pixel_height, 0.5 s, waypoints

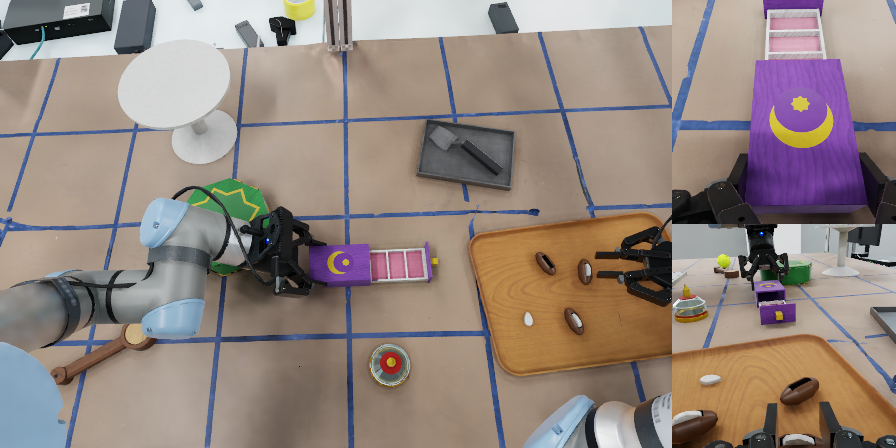R 429 744 242, -95 30 13, 14 0 99, 30. L -68 767 258, 71 71 2, 2 0 -100, 71. Camera 796, -5 91 41, 100 5 0

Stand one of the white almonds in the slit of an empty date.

R610264062490500431527 L322265029499499501481
